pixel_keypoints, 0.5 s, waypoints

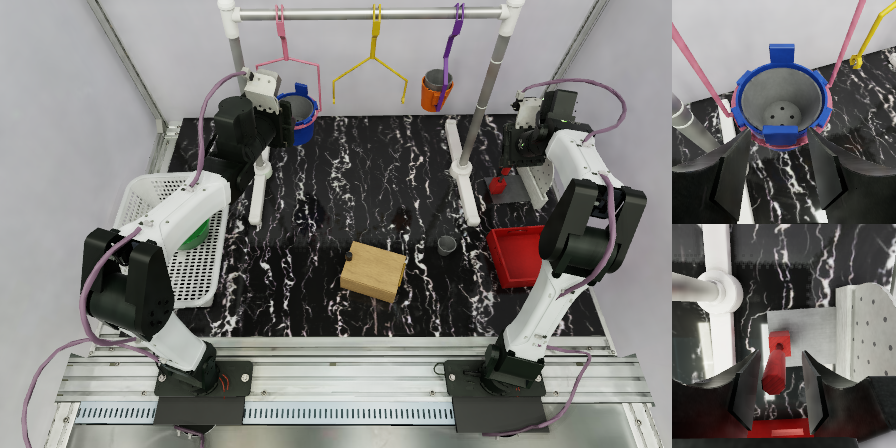R 437 -158 939, 0 -13 99, 100 -5 -1, 39. L -122 -235 821, 33 -71 62, 94 28 -18, 51. Camera 850, -2 -51 -86

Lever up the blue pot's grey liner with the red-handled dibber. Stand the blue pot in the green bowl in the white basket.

R696407504658411503683409504 L421390503462351503431338505
